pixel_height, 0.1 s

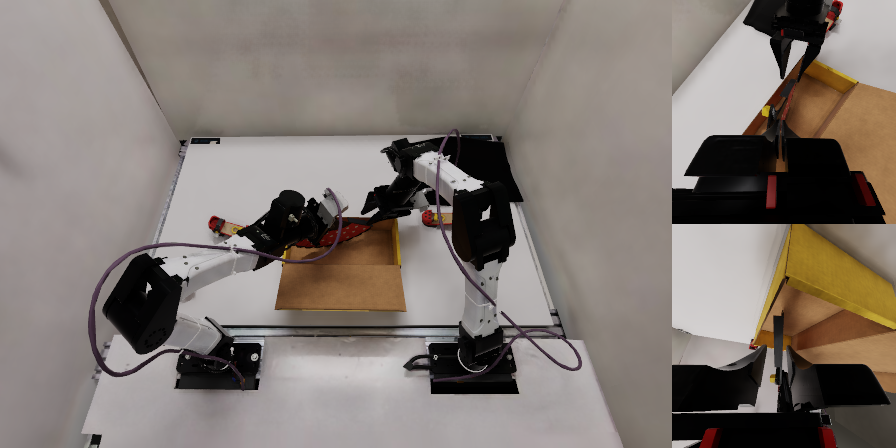R 77 839 567, -38 93 -4, 32 9 -94, 28. L -30 787 514, 67 44 60, 58 19 -79, 2. Camera 946, -2 84 54, 100 2 0

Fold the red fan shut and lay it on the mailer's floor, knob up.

R369217107500500501501 L330222159500500500498
